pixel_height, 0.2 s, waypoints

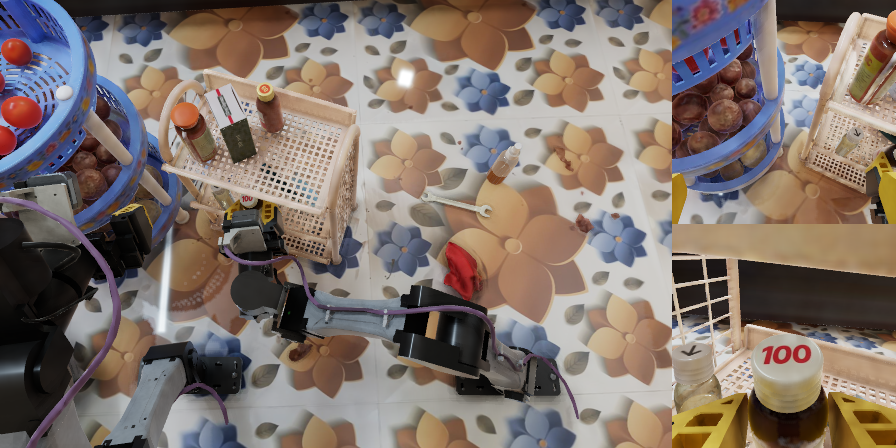R -143 752 299, -9 -2 100, 99 -9 9, 36. L -309 562 207, -9 56 83, 99 -2 13, 93. Camera 987, 0 94 33, 100 0 0

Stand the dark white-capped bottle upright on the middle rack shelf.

R256207218499501498495 L093217424500500500501
